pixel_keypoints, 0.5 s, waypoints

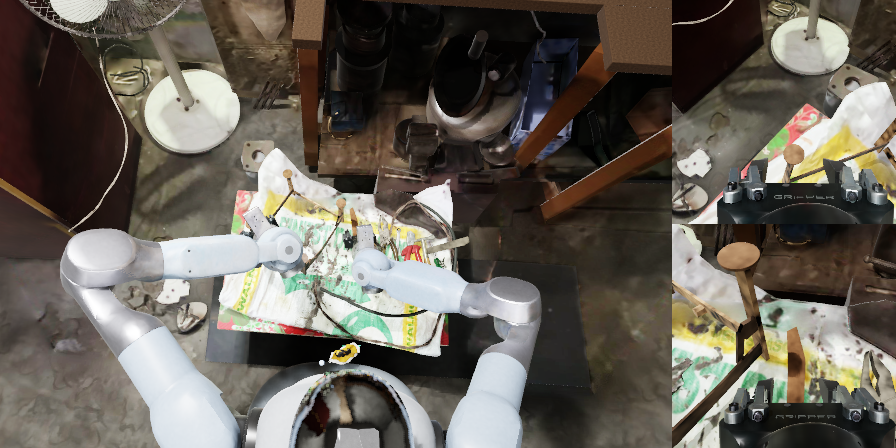R 60 19 1485, -9 -31 95, 99 -11 6, 47. L -221 5 1293, -35 -17 92, 81 -55 20, 58. Camera 1432, 1 -33 -94

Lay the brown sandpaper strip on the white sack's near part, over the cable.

R525528513517509513523507511 L427515500429492499407514501
